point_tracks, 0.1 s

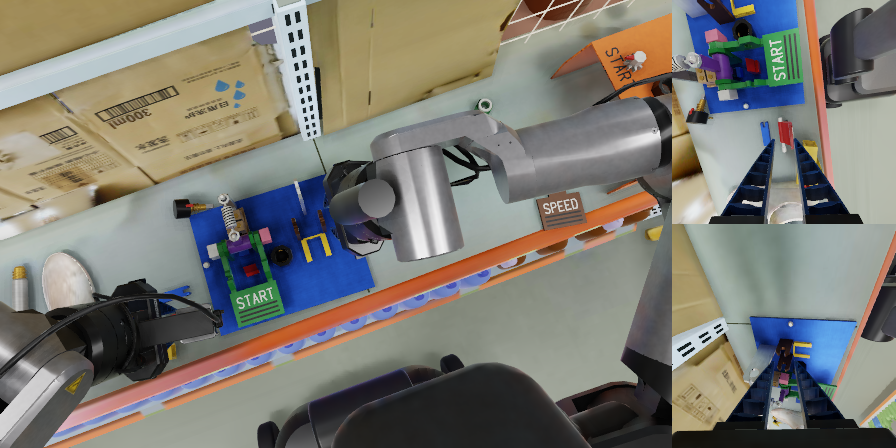R -7 -10 768, -28 6 96, 29 96 2, 28. L -234 140 759, 22 3 98, 21 97 -8, 25. Camera 846, 0 -19 -98
0: (357.8, 209.8, 0.654)
1: (326.4, 201.1, 0.768)
2: (336.0, 233.3, 0.769)
10: (119.6, 337.2, 0.642)
11: (174.2, 338.1, 0.757)
12: (168.3, 306.5, 0.760)

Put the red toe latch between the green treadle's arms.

0: (357.9, 209.7, 0.654)
1: (326.6, 201.3, 0.768)
2: (336.0, 233.1, 0.769)
10: (117.6, 347.2, 0.644)
11: (174.2, 345.7, 0.759)
12: (165.6, 314.9, 0.763)
